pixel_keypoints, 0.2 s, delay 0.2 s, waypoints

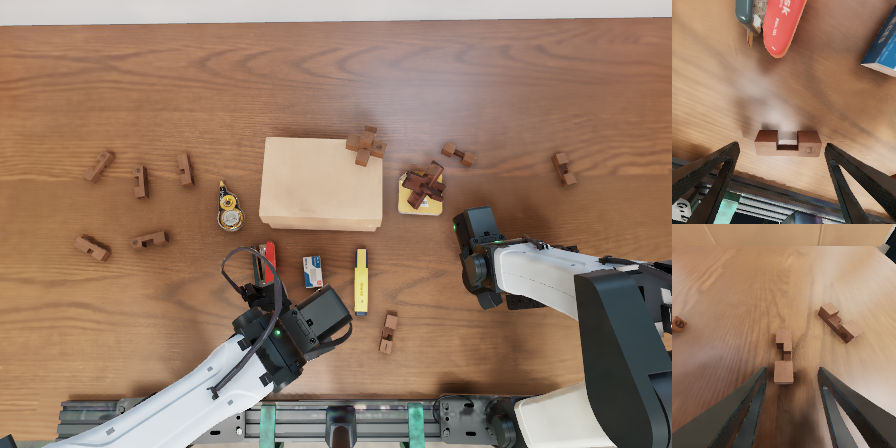R 371 91 678, 85 8 52, 7 96 -26, 52. L -78 199 652, -1 26 96, 92 -37 11, 90. Camera 705, -1 -25 -97

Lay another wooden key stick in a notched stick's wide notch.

R671571511708543510718600511 L447677515487652512425694513
